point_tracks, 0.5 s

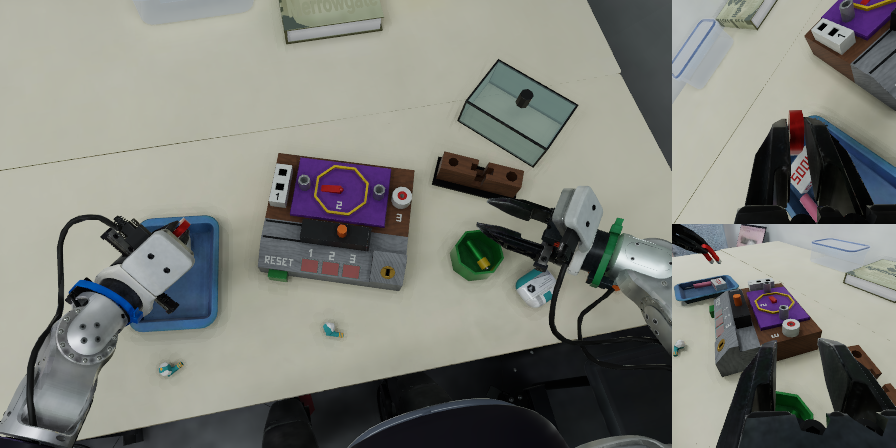R 185 -9 602, -86 -33 40, 46 -83 31, 26. L -190 10 603, 30 -59 75, 65 70 29, 9. Camera 686, 0 -35 -94
0: (597.4, 251.9, 0.554)
1: (483.7, 232.7, 0.595)
2: (497.9, 200.8, 0.609)
10: (114.7, 302.8, 0.513)
11: (186.8, 240.7, 0.607)
12: (168.9, 223.9, 0.599)

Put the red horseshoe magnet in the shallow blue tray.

0: (597.6, 251.8, 0.554)
1: (483.8, 232.7, 0.594)
2: (498.1, 200.6, 0.609)
10: (65.5, 328.5, 0.521)
11: (152.1, 275.8, 0.619)
12: (149.2, 262.3, 0.609)
